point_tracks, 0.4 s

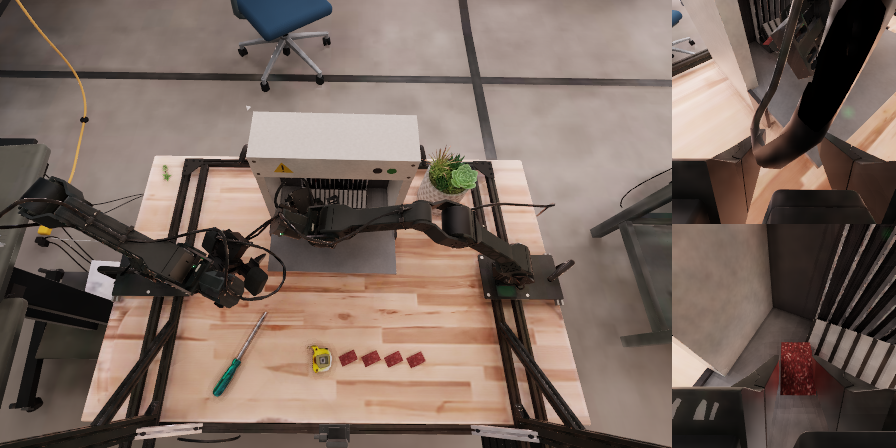R -94 -50 922, -30 -41 86, 92 -35 16, 25. L -201 68 841, 50 -25 83, 75 60 -27, 42. Camera 932, 1 -41 -91
0: (312.1, 223.8, 0.819)
1: (293.6, 208.5, 0.918)
2: (309.2, 202.9, 0.926)
10: (217.4, 268.8, 0.742)
11: (264.1, 259.1, 0.833)
12: (246.9, 243.5, 0.850)

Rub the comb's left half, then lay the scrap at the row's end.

0: (320.6, 234.0, 0.791)
1: (301.7, 217.3, 0.890)
2: (308.5, 214.1, 0.894)
10: (217.4, 268.8, 0.742)
11: (264.1, 259.2, 0.833)
12: (246.7, 243.4, 0.850)
